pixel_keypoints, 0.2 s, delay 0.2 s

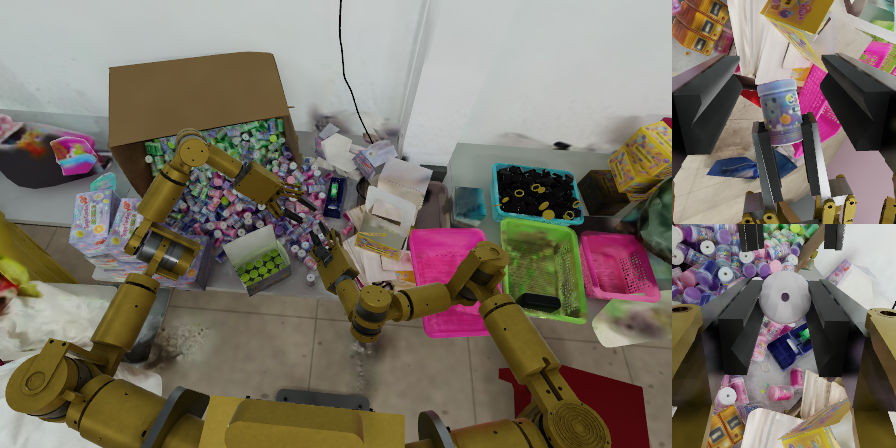R -51 19 1071, -30 -53 79, 69 -69 -21, 24. L -88 -31 1095, 68 43 59, 70 -63 -35, 46. Camera 1243, 2 -49 -87

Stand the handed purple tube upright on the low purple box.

R510530485481516477487508491 L417456480460477462446486492
